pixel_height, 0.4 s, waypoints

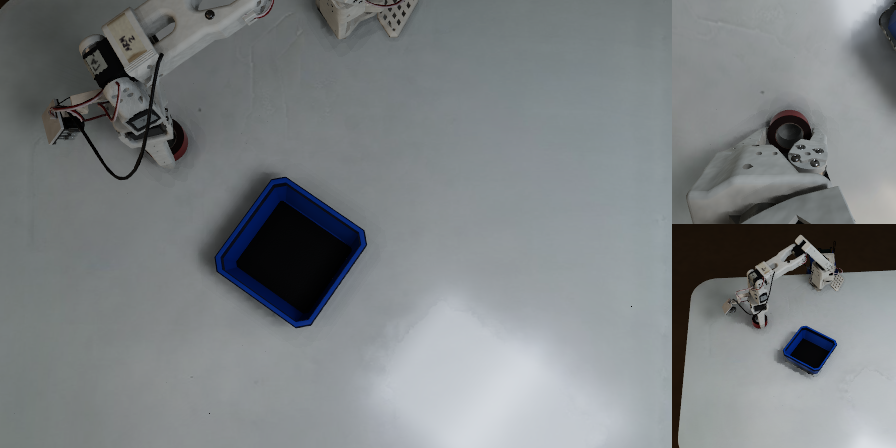R -194 668 215, 1 100 2, 23 2 -97, 43. Camera 688, -3 98 18, 100 3 0

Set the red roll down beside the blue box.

R158128040499500501457
